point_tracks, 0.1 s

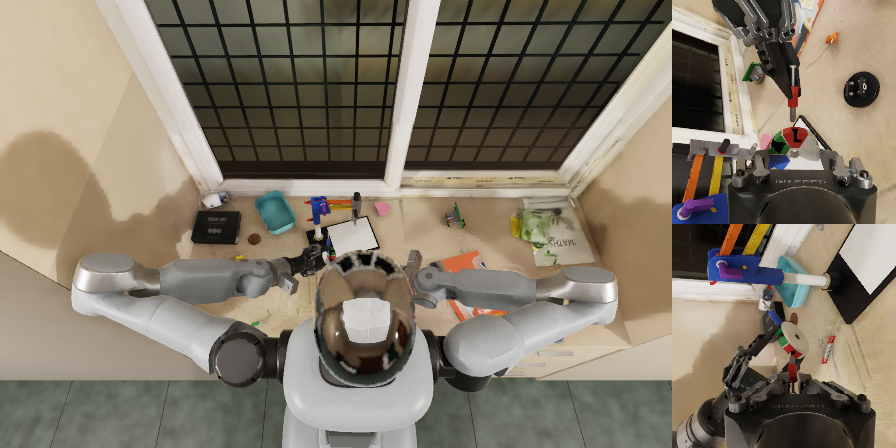R 18 134 1183, -81 -9 57, 41 61 68, 10. L -25 103 1237, 67 -15 73, -25 87 41, 60. Camera 1309, -2 -50 -86
0: (375.4, 273.4, 1.114)
1: (339.9, 264.3, 1.172)
2: (343.8, 269.5, 1.193)
10: (301.3, 263.8, 1.149)
11: (325.4, 265.7, 1.253)
12: (331.5, 245.1, 1.220)

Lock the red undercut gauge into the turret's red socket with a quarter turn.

0: (374.3, 273.3, 1.119)
1: (339.7, 265.1, 1.181)
2: (342.2, 268.5, 1.194)
10: (301.3, 263.8, 1.149)
11: (326.9, 260.5, 1.245)
12: (329.8, 250.6, 1.229)
